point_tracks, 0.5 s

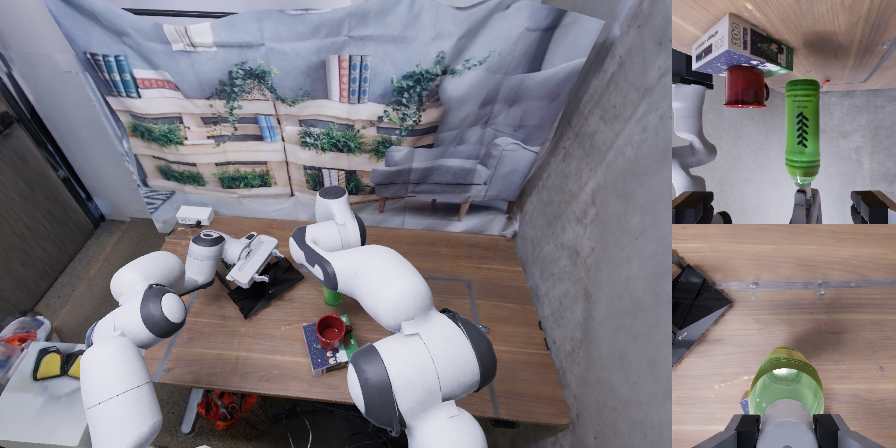R -9 118 1061, 0 69 72, 100 6 -6, 30. L -205 144 1160, 91 32 -27, 42 -65 63, 76. Camera 1144, 1 -69 -73
0: (332.8, 236.5, 0.974)
1: (324.9, 262.6, 1.062)
2: (341.4, 263.6, 1.059)
10: (243.1, 255.3, 1.192)
11: (281.1, 257.4, 1.191)
12: (265.7, 278.8, 1.130)

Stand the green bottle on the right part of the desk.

0: (353.5, 239.0, 0.971)
1: (348.5, 265.2, 1.058)
2: (355.2, 265.6, 1.057)
10: (242.2, 255.0, 1.194)
11: (280.3, 257.0, 1.192)
12: (264.5, 278.7, 1.131)
